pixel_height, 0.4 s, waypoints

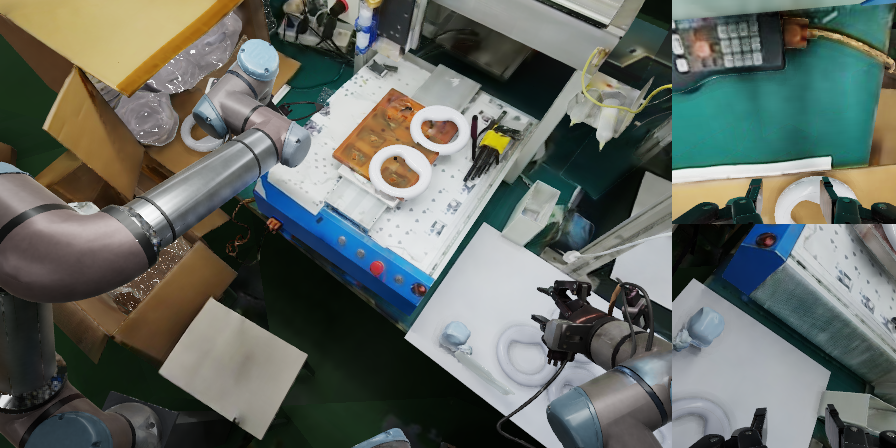R 388 768 177, -10 84 54, 15 -52 84, 49. L -229 860 664, -28 93 24, -66 -1 -75, 49. Camera 994, 0 91 41, 100 0 0

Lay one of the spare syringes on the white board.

R547255286516484439499 L247124134500500500499
